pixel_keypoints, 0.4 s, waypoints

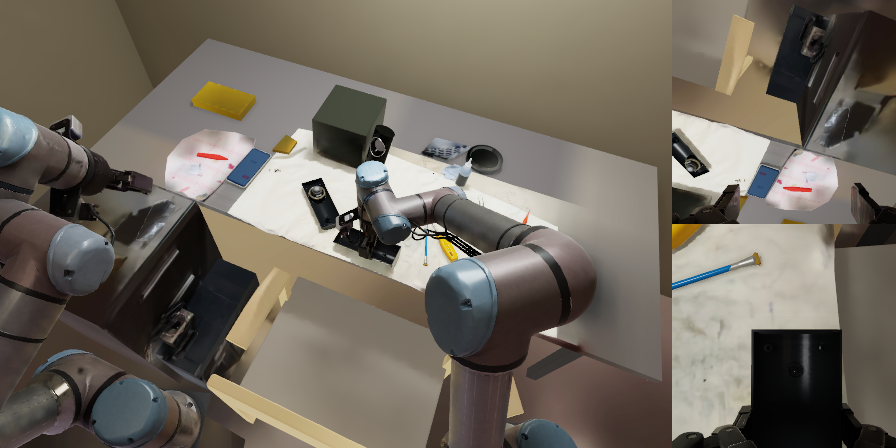R 109 68 1166, 8 59 80, -47 73 -49, 71. L -413 -71 784, 2 11 99, -100 -8 2, 88. Camera 1045, 2 -55 -83

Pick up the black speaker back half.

R538485468542514463534534479 L261427509275444511327447504
